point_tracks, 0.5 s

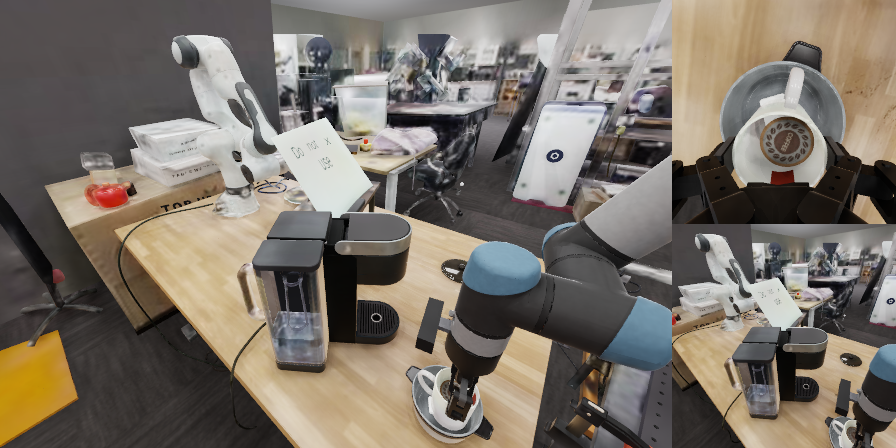R 215 298 475, 3 86 51, 47 -46 75, 70. Camera 594, -3 -86 -50
0: (471.2, 348.9, 0.415)
1: (452.5, 416.0, 0.441)
2: (459.0, 368.9, 0.509)

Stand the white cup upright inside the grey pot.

0: (469.7, 355.8, 0.421)
1: (453.2, 410.1, 0.463)
2: (456.8, 383.9, 0.501)
